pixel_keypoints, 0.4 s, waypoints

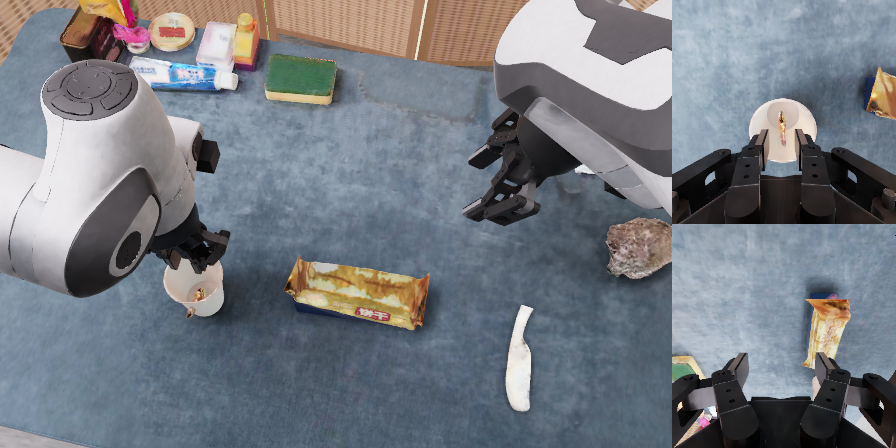R 162 -45 697, -41 34 85, -19 88 -44, 60. L -184 43 754, 0 44 90, 98 17 -8, 24. Camera 823, 0 -45 -89

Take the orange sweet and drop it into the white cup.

R717369500645398500639487500 L309441405372530417305513421
